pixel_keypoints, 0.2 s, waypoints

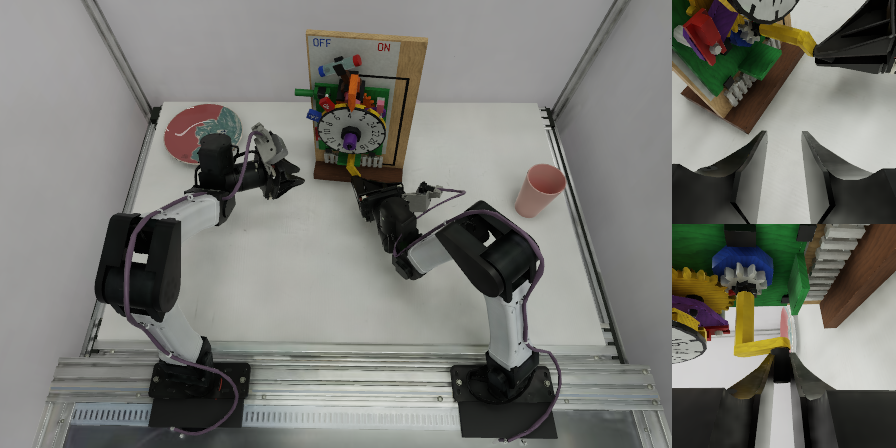R 53 -96 1028, -21 -77 61, 14 59 80, 14. L -90 -111 992, 88 -26 39, 40 85 -34, 30. Camera 962, -1 -50 -87

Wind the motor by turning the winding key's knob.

R531489481517422480517431470 L409444500465442499455411501
